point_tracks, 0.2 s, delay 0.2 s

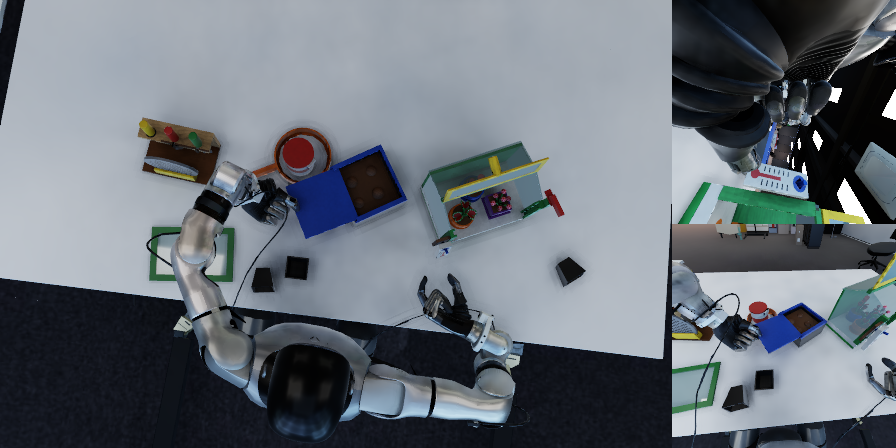R 198 108 1398, -10 -99 7, 99 -10 -2, 39, tips -14 -71 135, -14 -123 132, 0 -81 80, 14 -82 76, 29 -85 72. L -72 -32 1422, 95 30 5, -10 13 99, 5, tips -4 83 129, -8 101 127, -1 80 80, 14 84 74, 31 84 74. Camera 1461, 0 -15 -99
0: (445.1, 341.7, 1.389)
1: (423.1, 281.1, 1.399)
2: (453.3, 278.0, 1.398)
3: (-0.014, -0.071, 0.135)
4: (-0.014, -0.123, 0.132)
5: (0.000, -0.081, 0.080)
6: (0.014, -0.082, 0.076)
7: (0.029, -0.085, 0.072)
10: (241.1, 189.4, 1.416)
11: (299.2, 208.9, 1.434)
12: (299.8, 206.9, 1.410)
13: (-0.004, 0.083, 0.129)
14: (-0.008, 0.101, 0.127)
15: (-0.001, 0.080, 0.080)
16: (0.014, 0.084, 0.074)
17: (0.031, 0.084, 0.074)

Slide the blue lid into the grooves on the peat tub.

0: (445.1, 341.6, 1.389)
1: (422.7, 281.0, 1.398)
2: (453.8, 277.9, 1.398)
3: (-0.013, -0.072, 0.135)
4: (-0.014, -0.122, 0.132)
10: (241.4, 191.2, 1.418)
11: (299.7, 209.5, 1.435)
12: (300.3, 207.9, 1.415)
